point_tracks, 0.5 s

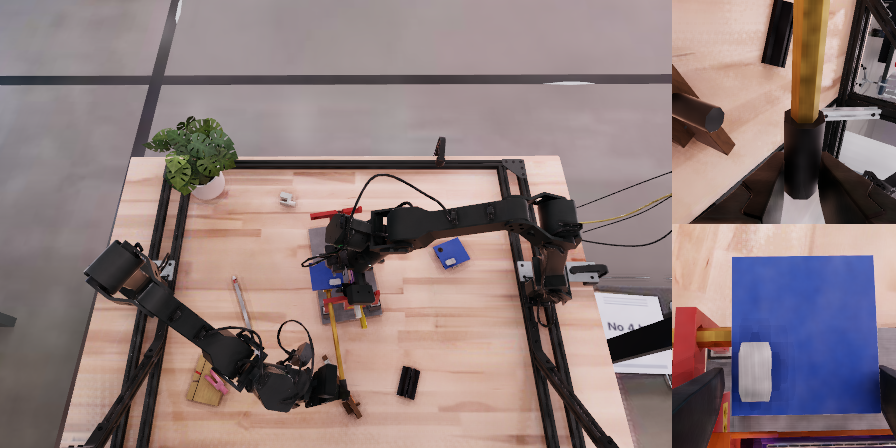R 5 110 954, -48 44 76, -15 -89 43, 69. L 12 337 859, 87 32 38, 49 -45 -75, 15. Camera 1029, -1 -43 -90
0: (367.4, 252.6, 0.864)
1: (341.3, 293.6, 0.935)
2: (335.0, 255.6, 0.973)
10: (286.9, 384.1, 0.814)
11: (346.8, 393.5, 0.846)
12: (337.9, 396.2, 0.872)

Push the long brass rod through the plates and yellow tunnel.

0: (367.4, 252.3, 0.863)
1: (341.2, 293.1, 0.935)
2: (335.0, 255.3, 0.973)
10: (283.2, 355.4, 0.837)
11: (339.9, 366.5, 0.875)
12: (335.0, 368.5, 0.890)
